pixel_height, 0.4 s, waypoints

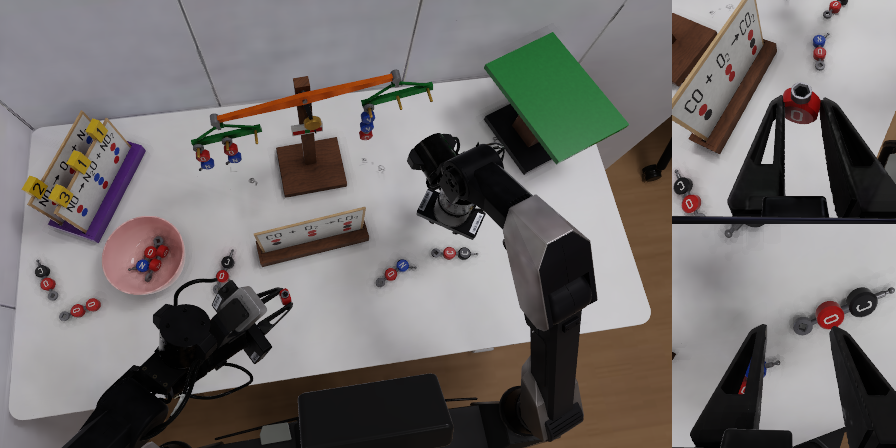R 200 866 289, 8 100 3, 89 -5 -46, 37. L -83 730 127, 68 47 57, 63 4 -78, 25. Camera 944, 0 95 32, 100 0 0

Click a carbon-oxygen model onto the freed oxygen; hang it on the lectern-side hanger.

R451202063501567507501 L280300214500500500475
